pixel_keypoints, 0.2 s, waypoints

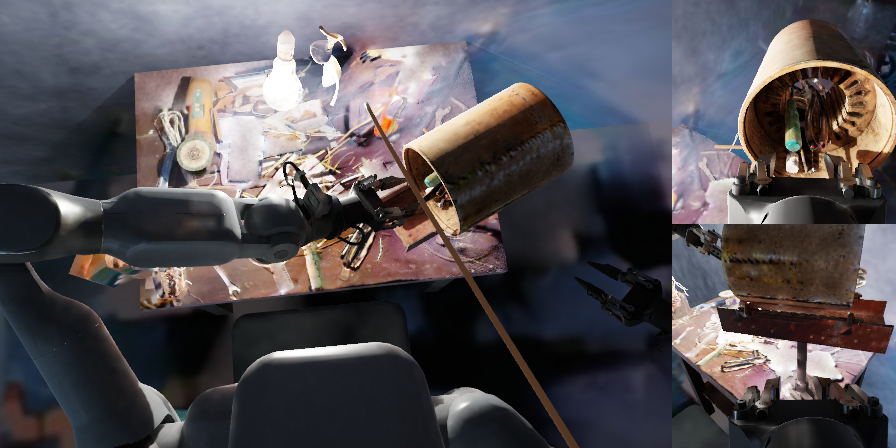R 453 88 1012, -62 -44 65, 68 -71 17, 39. L 137 -57 1007, 82 -26 52, 51 75 -43, 57. Camera 1339, 0 -24 -97

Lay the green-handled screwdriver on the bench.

R813626500738592500759554501 L537453509599446509582418502
